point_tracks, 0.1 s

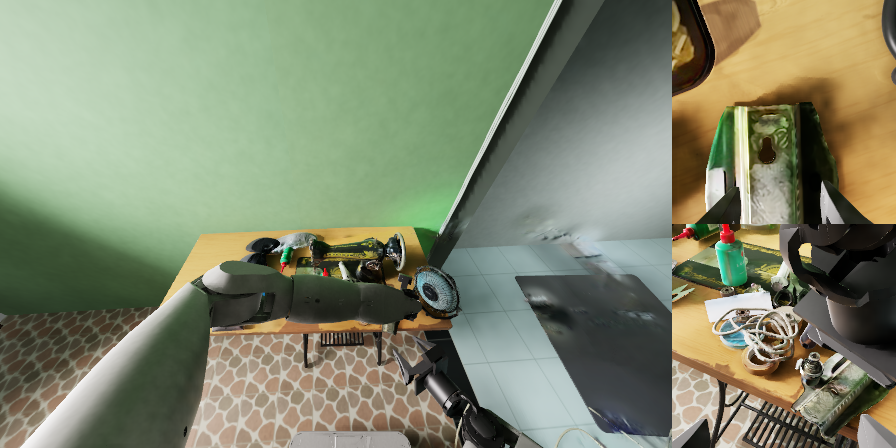R 194 339 595, -44 -35 83, 89 -33 33, 67. L 214 296 771, 13 38 91, 94 25 -23, 38. Base. Camera 788, 0 -71 -70
0: (443.2, 389.5, 0.495)
1: (393.7, 355.0, 0.580)
2: (418.3, 338.8, 0.609)
10: (400.6, 305.3, 0.662)
11: (403.8, 309.3, 0.765)
12: (387.7, 303.9, 0.778)
base: (0.000, 0.000, 0.000)

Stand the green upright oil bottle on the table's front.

0: (443.1, 389.5, 0.495)
1: (393.6, 355.1, 0.580)
2: (418.4, 338.7, 0.609)
10: (402.8, 299.4, 0.629)
11: (407.6, 303.7, 0.731)
12: (390.6, 297.2, 0.748)
base: (0.000, 0.000, -0.001)
